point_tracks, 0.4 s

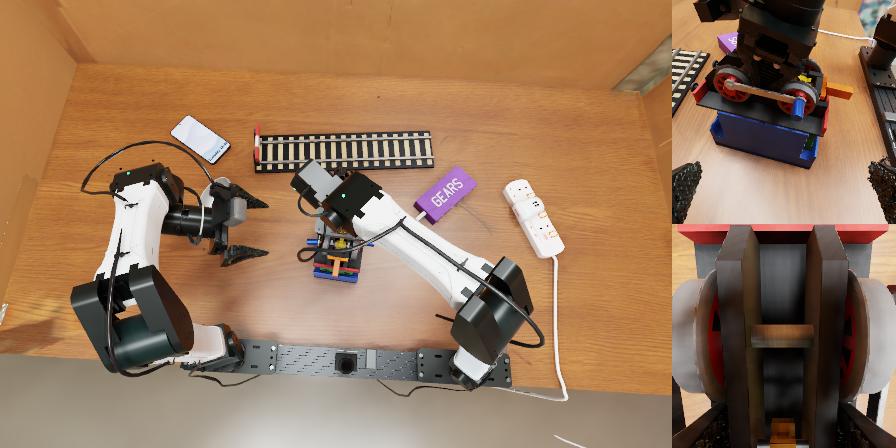R 15 2 796, 1 11 99, 99 15 -2, 44. L -146 8 728, 90 11 42, 8 91 -41, 93. Camera 901, 1 -31 -95
0: (343.8, 217.4, 0.677)
1: (328.2, 222.5, 0.797)
2: (358.0, 226.9, 0.795)
10: (194.4, 221.3, 0.677)
11: (260.2, 256.0, 0.705)
12: (260.4, 202.5, 0.751)

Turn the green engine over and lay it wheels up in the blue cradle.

0: (343.1, 217.5, 0.680)
1: (324.8, 222.8, 0.800)
2: (360.3, 227.7, 0.798)
10: (228.8, 207.6, 0.686)
11: (283.9, 242.1, 0.731)
12: (288.5, 218.8, 0.755)
